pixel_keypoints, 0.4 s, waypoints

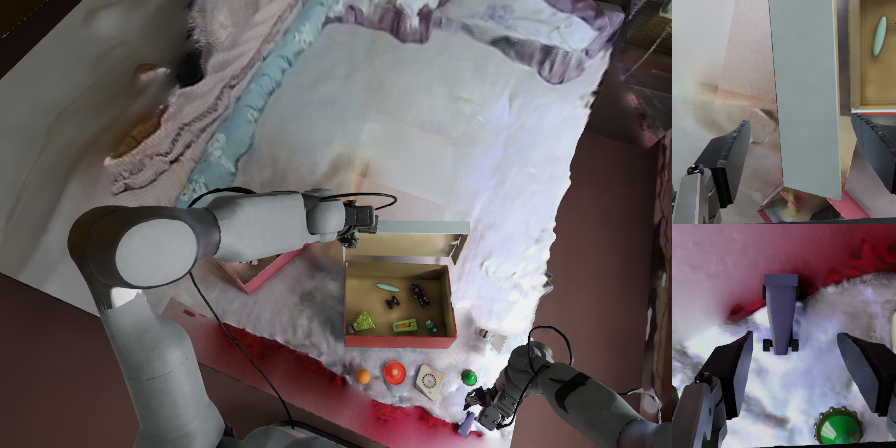R 370 512 1106, -18 64 75, -80 -53 27, 57. L 50 4 1051, 25 6 97, -2 100 -6, 65. Camera 1289, 0 -44 -90

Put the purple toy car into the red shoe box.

R657767506648801506625777504 L509498500519525500520480500
